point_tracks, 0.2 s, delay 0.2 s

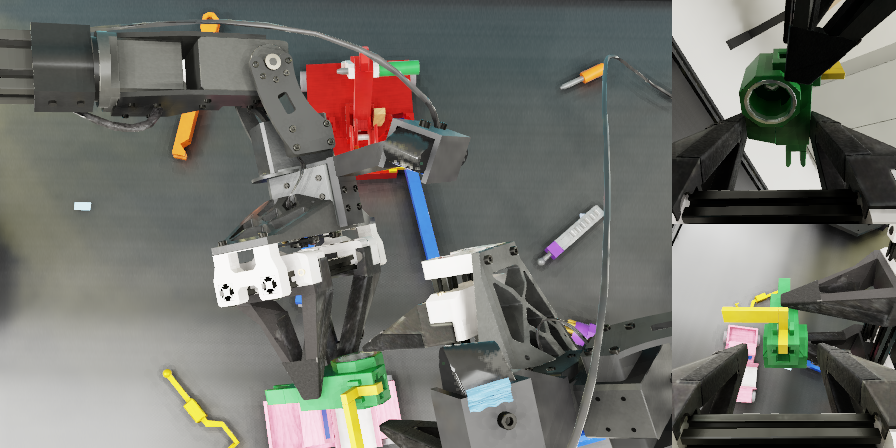R 32 101 474, -74 16 65, -21 -98 0, 46. L -5 99 511, 20 98 -1, -45 8 -89, 38. Camera 780, -1 -27 -96
0: (570.2, 381.5, 0.396)
1: (398.7, 439.6, 0.474)
2: (376.1, 334.6, 0.474)
10: (292.9, 195.7, 0.512)
11: (307.3, 384.1, 0.485)
12: (347.5, 362.0, 0.536)

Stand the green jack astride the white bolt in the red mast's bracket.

0: (540.5, 374.8, 0.414)
1: (381.7, 430.7, 0.493)
2: (360.9, 328.0, 0.494)
10: (293.1, 195.6, 0.512)
11: (321.4, 376.3, 0.502)
12: (335.2, 368.7, 0.520)
